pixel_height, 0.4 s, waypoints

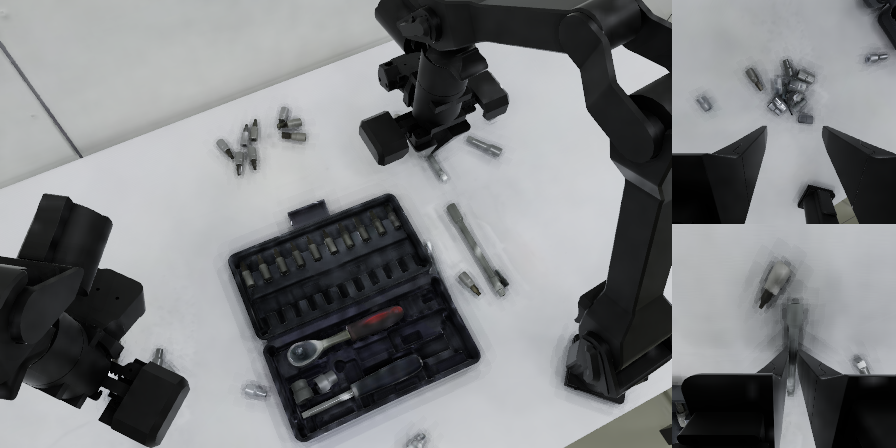R 125 689 442, 2 100 -3, 90 -1 44, 8. L -225 602 110, -1 100 -2, 91 0 -41, 50. Camera 703, 0 90 43, 100 0 0

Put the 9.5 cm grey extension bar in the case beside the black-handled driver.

R429145024500500500492 L108388101500500500501
